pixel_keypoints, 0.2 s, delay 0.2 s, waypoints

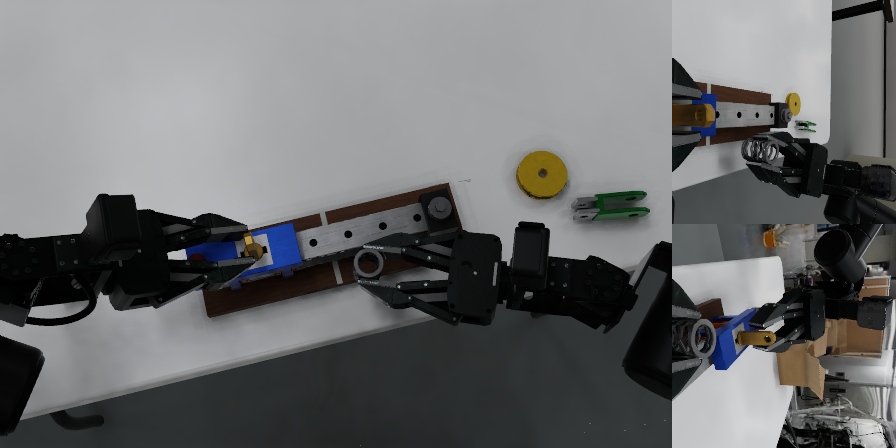R 41 45 757, -97 -10 21, 15 -95 27, 29. L -101 25 744, 88 -9 47, 24 93 -27, 27. Camera 825, 0 -28 -96

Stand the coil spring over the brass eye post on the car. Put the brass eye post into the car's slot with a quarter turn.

R653583487530577492533548482 L273554486402572486392498488
